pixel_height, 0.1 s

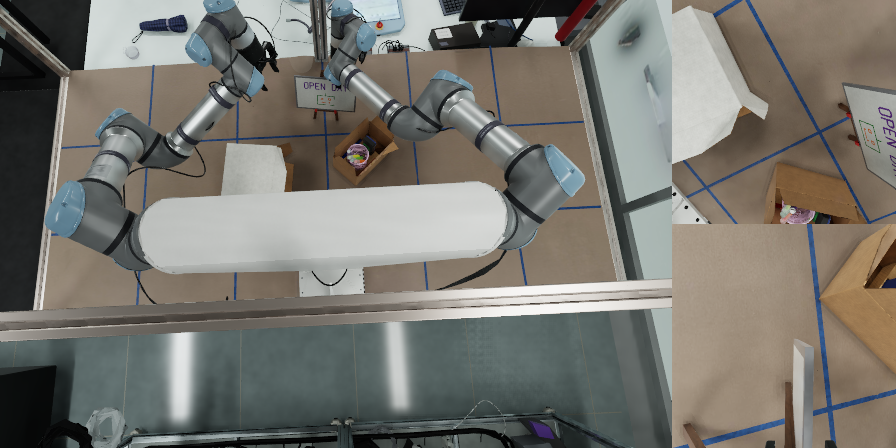R 1 1439 920, -3 95 -31, -8 -31 -95, 37. L -228 1176 761, 31 94 -16, 46 0 89, 76. Camera 1645, -1 98 22, 100 1 0

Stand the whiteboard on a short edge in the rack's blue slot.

R339084201500500499499 L271080469500500500500
